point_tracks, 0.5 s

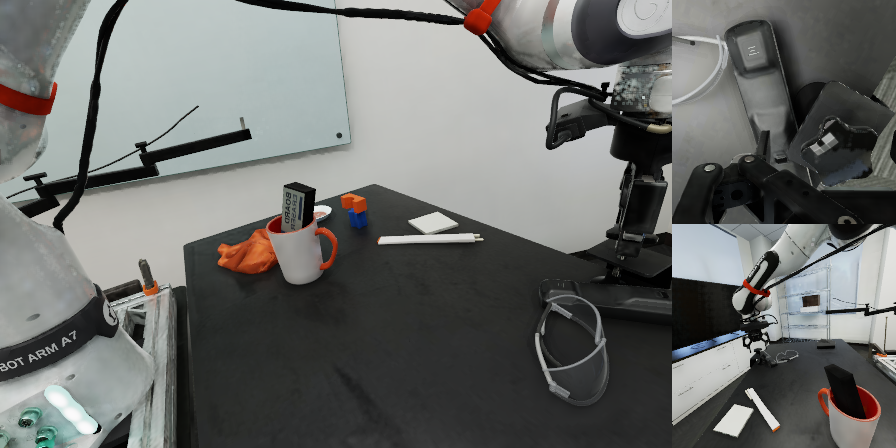R 388 22 433, 13 90 43, 61 -41 68, 88. Camera 347, -16 -89 -43
0: (650.4, 151.4, 0.382)
1: (624.9, 259.6, 0.397)
2: (625.1, 223.5, 0.470)

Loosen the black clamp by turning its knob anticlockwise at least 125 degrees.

0: (652.4, 152.3, 0.383)
1: (629.7, 260.5, 0.398)
2: (629.5, 223.4, 0.470)
